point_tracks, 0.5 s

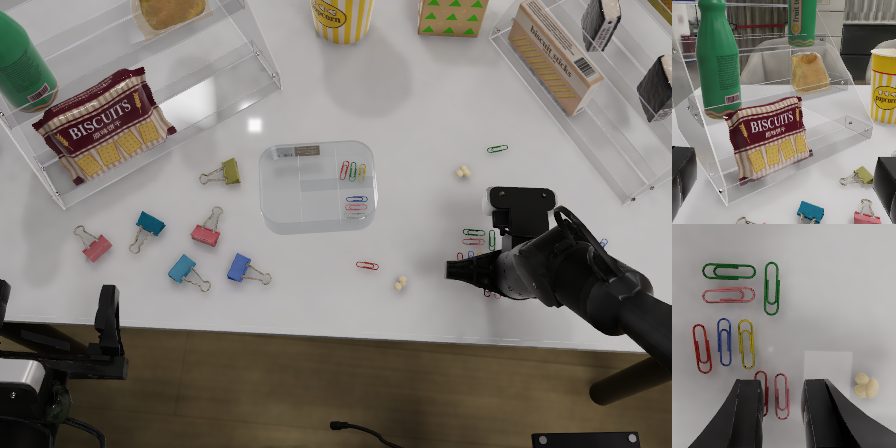R 202 65 856, 0 14 99, 100 5 -1, 17. L -277 71 693, 5 -92 39, 100 7 4, 90. Camera 850, 0 -36 -93
0: (528.9, 270.3, 0.737)
1: (486.7, 276.8, 0.856)
2: (517.5, 278.4, 0.856)
10: (27.0, 422.1, 0.645)
11: (110.2, 300.3, 0.695)
12: (-2.6, 293.0, 0.690)

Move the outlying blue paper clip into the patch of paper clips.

0: (583.2, 256.3, 0.715)
1: (538.5, 250.7, 0.836)
2: (570.4, 260.6, 0.833)
10: (27.0, 422.1, 0.645)
11: (110.2, 300.2, 0.695)
12: (-2.6, 292.9, 0.690)
